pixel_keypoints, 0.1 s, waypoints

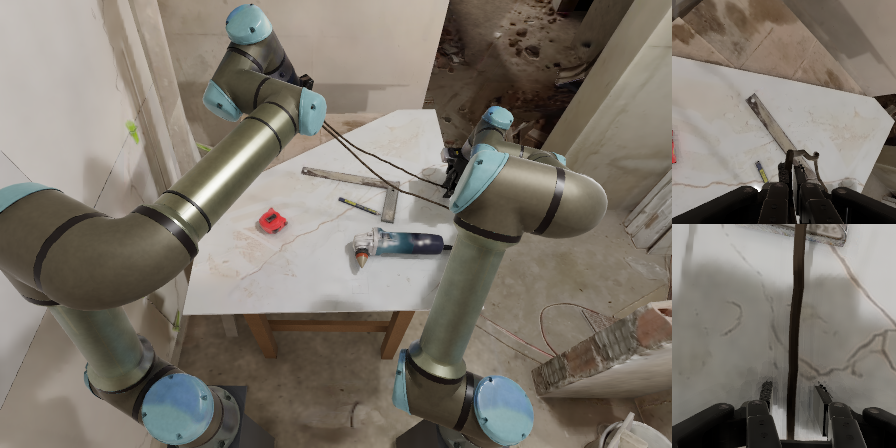R 366 -111 1284, -22 55 81, 0 -83 56, 36. L -89 -284 984, 23 22 95, 72 -69 -2, 7. Camera 1898, 1 -56 -83

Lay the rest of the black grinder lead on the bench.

R628414500610454508610446492 L448294500468330500463337500
